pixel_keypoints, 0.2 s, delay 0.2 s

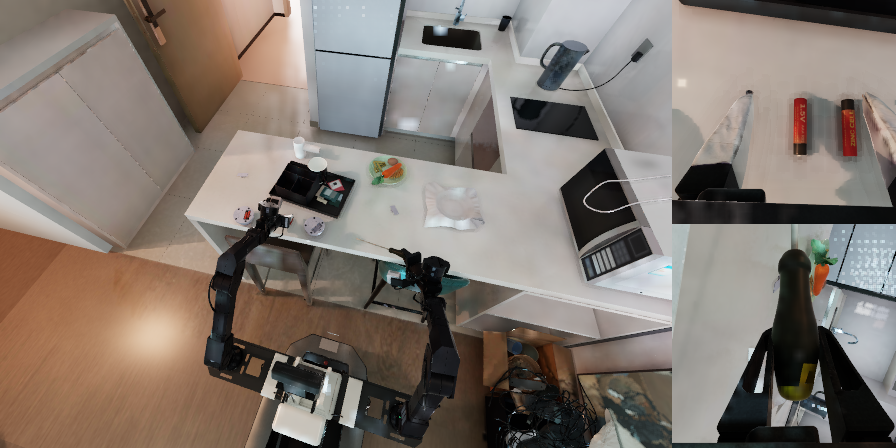R 251 111 976, -26 -51 82, -19 -81 -56, 28. L -238 -42 1181, 18 -35 92, 97 19 -12, 71. Camera 1023, 0 -53 -85

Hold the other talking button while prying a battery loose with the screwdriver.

R584577500568548492567542508 L428499460450481465422479456
